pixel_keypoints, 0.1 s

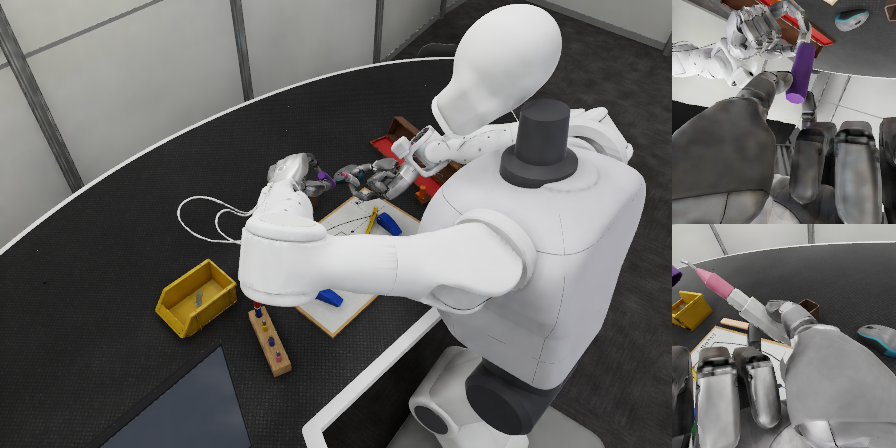R 41 -116 1388, -99 -15 5, 15 -98 14, 18, tips -49 -83 194, -48 -110 195, -28 -79 95, -8 -80 88, 11 -87 81. L -30 -110 1253, 50 9 86, -52 -76 38, 17, tips -46 86 188, -47 115 190, -26 85 90, -5 87 85, 13 92 75. Camera 1111, 0 -69 -73

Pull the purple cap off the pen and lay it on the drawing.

R561444500516439501517428499t500500500i500500500 L455440517477460514481469518
